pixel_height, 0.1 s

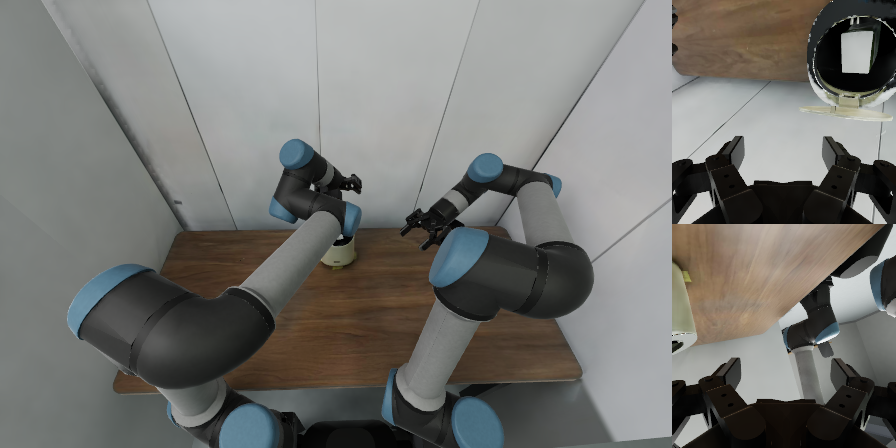R 239 690 531, -75 38 -53, 46 -28 -84, 80. L 43 635 678, 48 79 38, -88 45 16, 70. Camera 926, 1 76 65, 100 -1 0

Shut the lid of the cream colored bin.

R412240236500500500501 L347204267500500500499
